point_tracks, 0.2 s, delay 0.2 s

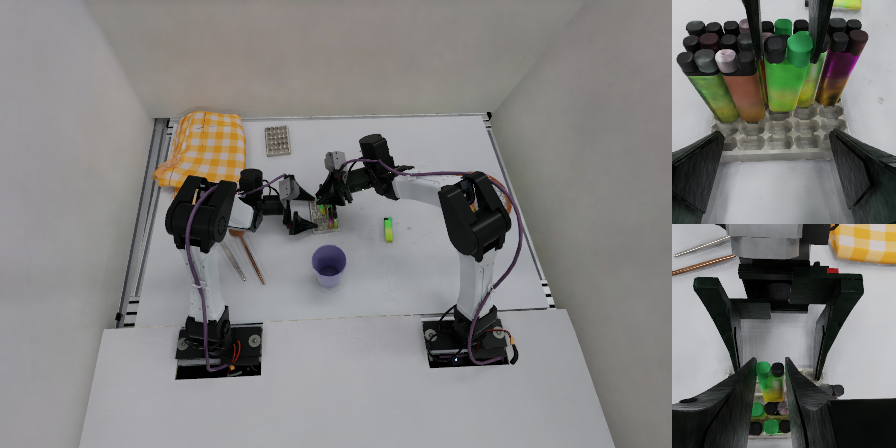R -45 -72 950, -96 23 15, -15 -89 43, 21. L -69 -39 1025, 97 -4 22, 14 88 -46, 90. Camera 917, 2 -47 -88
0: (362.3, 186.4, 0.932)
1: (320.4, 204.0, 0.941)
2: (318.5, 190.9, 0.959)
10: (271.1, 211.8, 0.999)
11: (314.7, 227.2, 1.000)
12: (310.7, 194.9, 1.051)

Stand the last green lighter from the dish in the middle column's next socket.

0: (363.1, 188.6, 0.940)
1: (321.3, 204.2, 0.953)
2: (319.9, 195.1, 0.965)
10: (271.3, 213.9, 1.002)
11: (314.8, 229.0, 1.007)
12: (310.2, 197.5, 1.059)
